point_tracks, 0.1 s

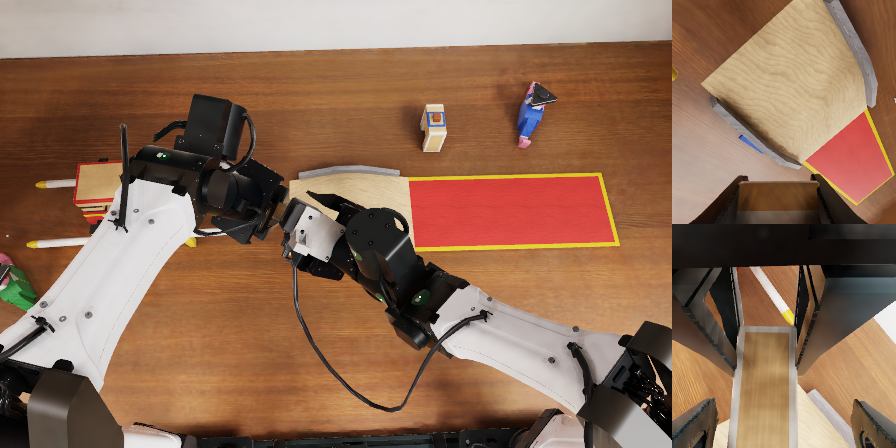R -47 -11 685, -65 -45 61, 48 -87 -12, 65. L -84 -22 697, 40 11 91, 48 -87 -10, 31. Camera 793, 0 -36 -93
0: (360.5, 257.4, 0.612)
1: (289.6, 242.3, 0.691)
2: (317.6, 190.6, 0.680)
10: (229.0, 195.3, 0.588)
11: (286.7, 193.8, 0.695)
12: (270.6, 224.2, 0.700)

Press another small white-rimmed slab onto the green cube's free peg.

0: (360.5, 257.4, 0.612)
1: (289.4, 242.4, 0.690)
2: (317.7, 190.5, 0.680)
10: (228.6, 194.0, 0.587)
11: (282.3, 200.8, 0.694)
12: (276.0, 212.9, 0.697)
